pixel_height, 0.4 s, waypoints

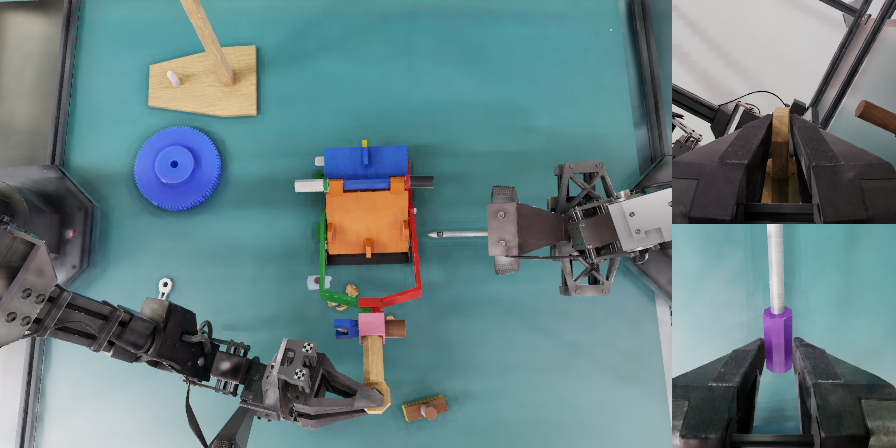R 252 739 157, 0 98 17, -2 -17 98, 14. L 8 659 -49, 97 -11 -22, 1 91 -41, 7. Camera 792, -4 97 22, 100 5 0

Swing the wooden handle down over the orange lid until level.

R549230054499500500486 L372403133500500500493
